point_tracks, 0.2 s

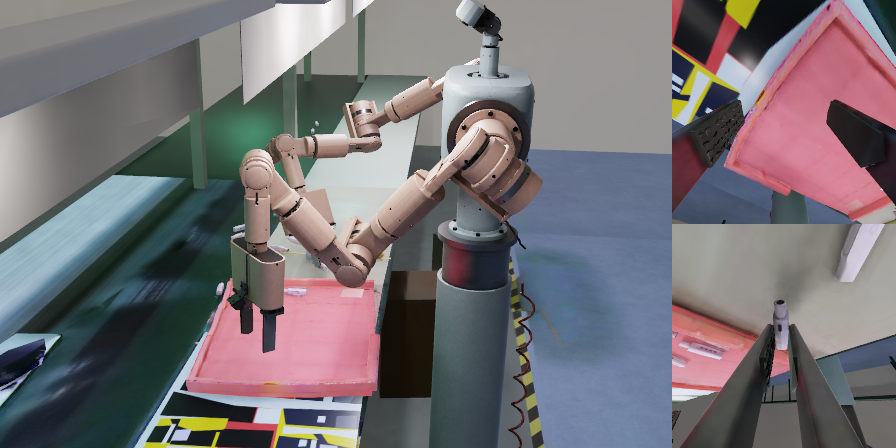R -42 97 2093, 29 95 -6, 80 -21 57, 12. L -154 219 1556, -3 94 33, -55 -29 78, 82. Camera 860, 0 -94 -34
0: (306.9, 217.4, 2.100)
1: (315.3, 262.3, 2.084)
2: (325.0, 259.4, 2.102)
10: (257.4, 279.5, 1.516)
11: (245.7, 325.6, 1.596)
12: (270.2, 346.5, 1.516)

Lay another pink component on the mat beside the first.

0: (306.6, 222.7, 2.106)
1: (315.8, 267.2, 2.091)
2: (324.0, 264.8, 2.106)
10: (256.7, 279.5, 1.514)
11: (244.9, 325.7, 1.593)
12: (269.5, 346.6, 1.514)
